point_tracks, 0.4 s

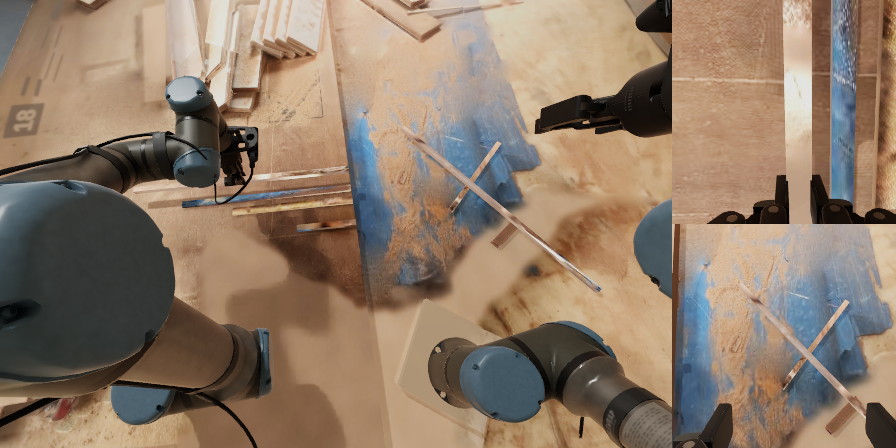R 351 -147 437, 0 -10 99, 100 1 0, 87. L -268 -129 810, 2 36 93, 10 93 -36, 16. Camera 755, 0 -36 -93
0: (653.2, 102.5, 0.317)
1: (531.6, 127.3, 0.437)
2: (602.2, 127.6, 0.436)
10: (224.8, 153.5, 0.698)
11: (241.1, 184.1, 0.804)
12: (241.4, 172.8, 0.817)

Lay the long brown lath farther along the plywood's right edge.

10: (227.7, 155.9, 0.707)
11: (243.4, 183.4, 0.816)
12: (243.5, 177.3, 0.823)
